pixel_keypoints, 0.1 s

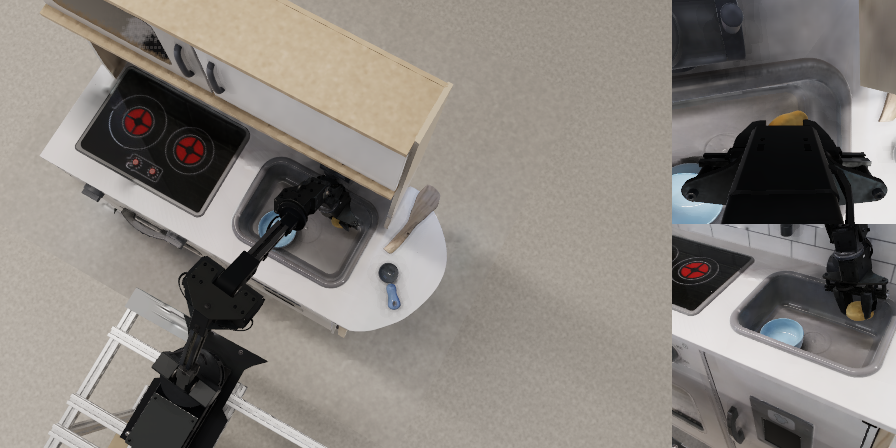R 9 -9 1219, 24 29 93, 78 51 -36, 31. Camera 1261, 0 -20 -98

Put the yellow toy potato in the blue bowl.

R486458499493481498512498501
